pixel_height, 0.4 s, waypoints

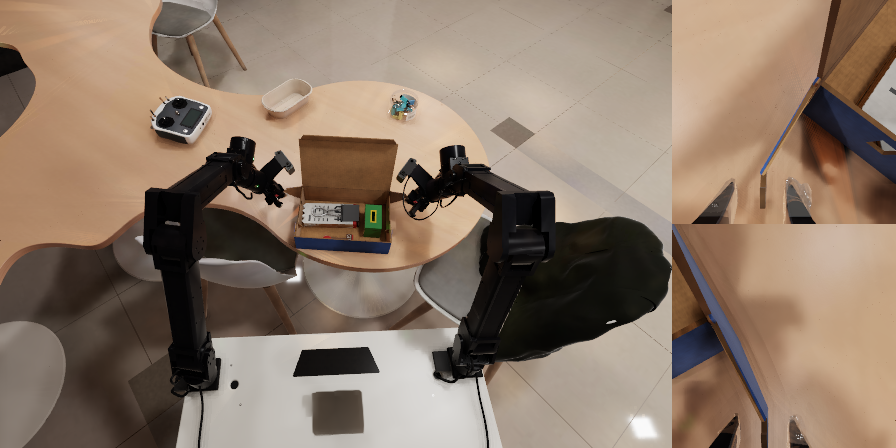R 217 819 596, -45 82 35, 61 0 79, 23. L -154 820 617, 49 82 31, 54 -1 -84, 23. Camera 875, 0 85 53, 100 -1 0

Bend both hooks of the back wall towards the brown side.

R410198057500500500484 L281192054500500500478
